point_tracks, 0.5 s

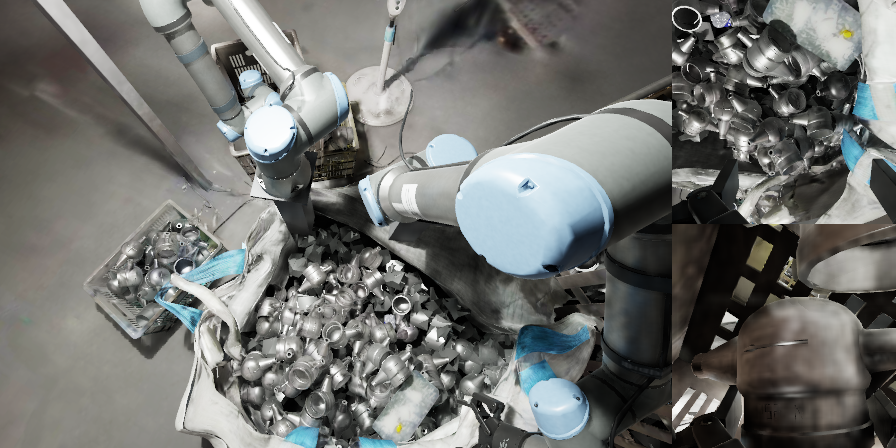R -252 -299 1315, 9 58 81, 71 -61 36, 82. L 272 443 718, -43 20 88, -15 95 -29, 88. Camera 1542, 0 -28 -96
0: (265.9, 125.8, 1.218)
1: (263.8, 157.0, 1.297)
2: (283.3, 143.8, 1.333)
10: (507.5, 446.2, 0.612)
11: (457.9, 452.2, 0.702)
12: (459.8, 397.5, 0.733)

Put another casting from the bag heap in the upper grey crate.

0: (266.0, 126.1, 1.218)
1: (263.3, 157.6, 1.296)
2: (284.0, 143.7, 1.334)
10: (507.3, 446.1, 0.612)
11: (457.9, 452.1, 0.702)
12: (459.8, 397.5, 0.733)
